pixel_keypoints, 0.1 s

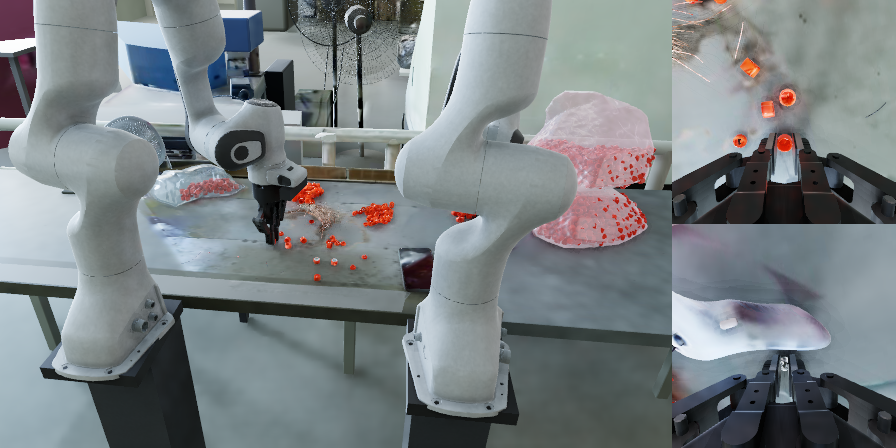R 354 26 1241, 0 87 49, -38 46 -80, 7. L -155 27 1237, 0 86 51, -38 47 -80, 14. Camera 666, 0 -87 -50

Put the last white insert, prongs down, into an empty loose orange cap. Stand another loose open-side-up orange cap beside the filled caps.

R652448498646511496644517500 L433449499434518503438513494
